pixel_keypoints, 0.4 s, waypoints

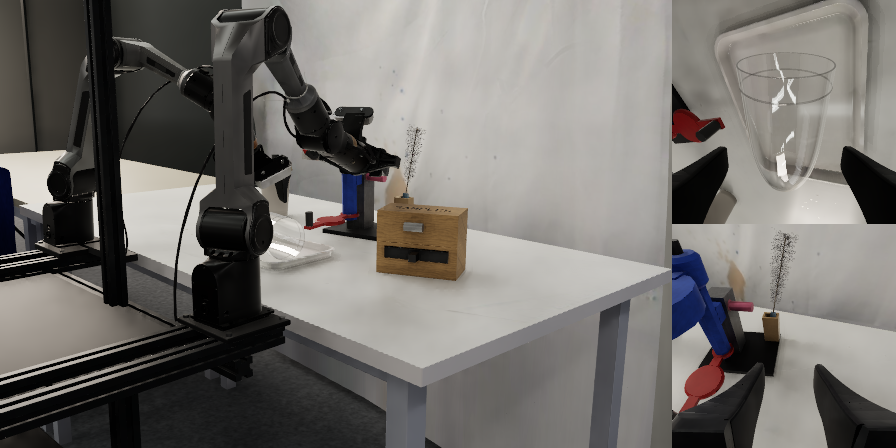R 76 -111 1368, 47 19 86, 86 11 -49, 40. L -150 -33 1374, 18 81 56, -79 46 -41, 98. Camera 349, 0 -98 -20

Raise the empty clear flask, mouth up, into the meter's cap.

R511391500524415501553418499 L416432521406528519455485521
